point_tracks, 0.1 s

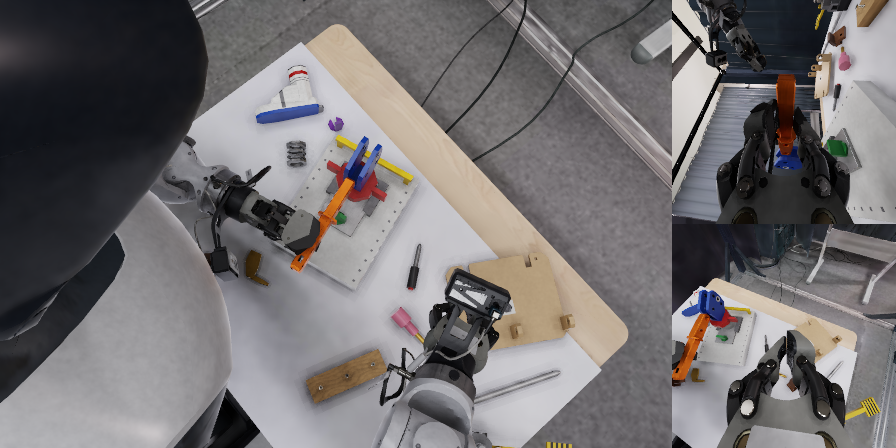R 184 92 872, 37 -65 66, 91 41 -11, 0. L -38 25 1001, 87 45 -22, 8 31 95, 19. Camera 1115, 0 -26 -96
0: (451.5, 363.9, 0.793)
1: (467.4, 289.6, 0.873)
2: (481.4, 296.0, 0.871)
10: (245.9, 205.5, 1.028)
11: (312.9, 243.9, 1.020)
12: (309.9, 236.7, 0.983)

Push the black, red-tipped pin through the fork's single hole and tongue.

0: (451.5, 364.0, 0.793)
1: (467.4, 289.7, 0.874)
2: (481.3, 296.0, 0.871)
10: (248.1, 201.9, 1.028)
11: (315.0, 239.4, 1.017)
12: (312.6, 233.3, 0.987)
